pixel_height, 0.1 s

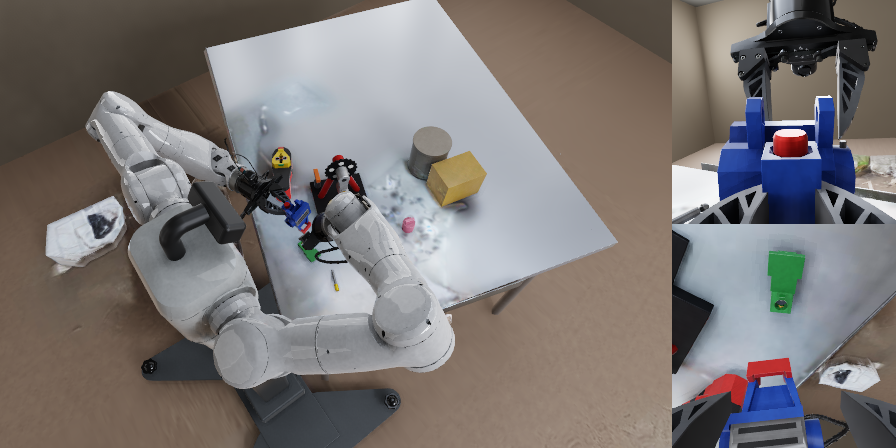R -61 995 569, -36 86 37, -68 4 -73, 59. L -136 1017 644, 79 -8 -60, -60 9 -80, 25. Camera 1199, 0 86 51, 100 0 0

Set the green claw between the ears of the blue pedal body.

R313232189497501498501 L286209173498496499475
